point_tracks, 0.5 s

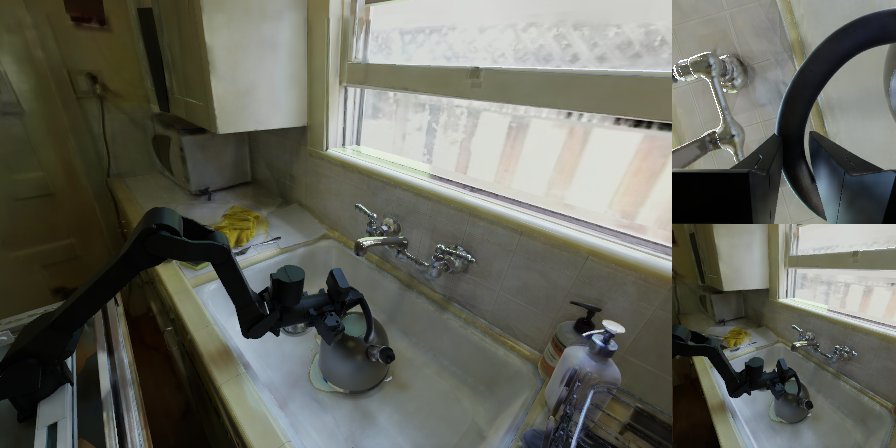R 51 176 704, 90 -6 44, -25 75 61, 13. Camera 704, 5 -89 -46
0: (310.2, 307.6, 0.651)
1: (359.5, 294.1, 0.694)
2: (355.4, 302.4, 0.714)

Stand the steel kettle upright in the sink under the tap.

0: (310.5, 309.0, 0.652)
1: (359.0, 296.9, 0.698)
2: (356.5, 301.9, 0.711)
